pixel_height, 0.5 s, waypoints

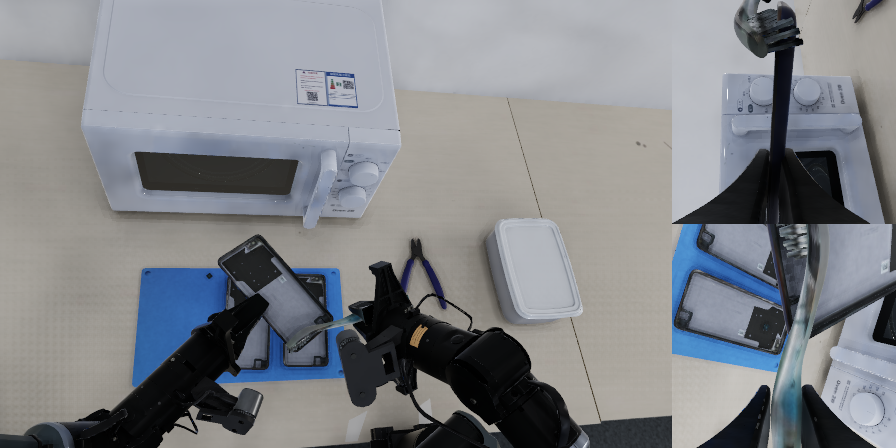R 172 657 191, -33 83 44, -33 -54 77, 15. L 36 658 194, 64 15 76, -10 99 -11, 6. Camera 867, 19 88 43, 98 -21 0

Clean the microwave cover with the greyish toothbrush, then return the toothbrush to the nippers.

R391305203497524499485 L257307210499500499494
